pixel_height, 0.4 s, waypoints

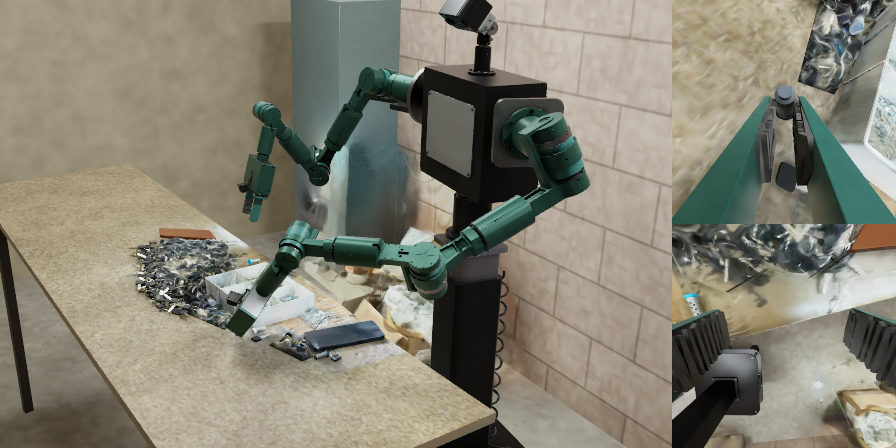R -254 755 2163, -23 96 -13, -34 4 94, 80. L -228 821 1580, -44 75 49, 37 -34 86, 12. Camera 862, 0 34 94, 100 0 0

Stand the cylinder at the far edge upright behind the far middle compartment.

R251213107500500500500 L224317041487505511495
